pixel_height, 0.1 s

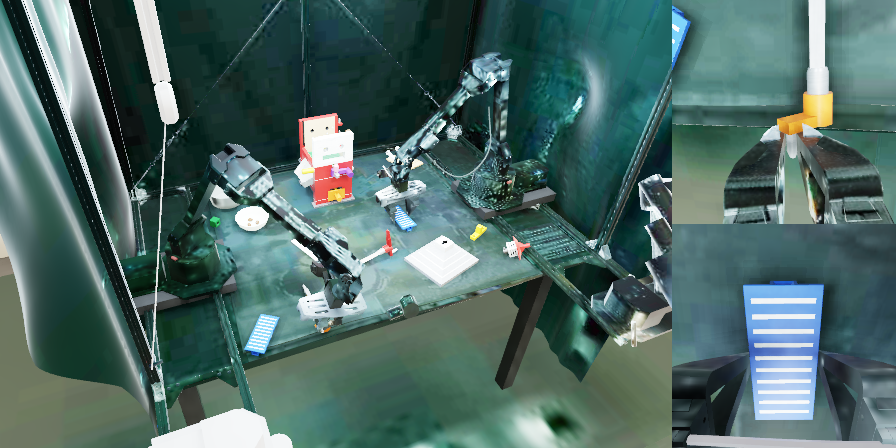R 201 915 1197, 2 100 1, 91 -2 42, 45. L -28 897 748, -31 94 13, 90 24 37, 7. Camera 936, 0 62 78, 100 0 0

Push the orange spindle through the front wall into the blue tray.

R399205064499500503455 L323307079502511502493
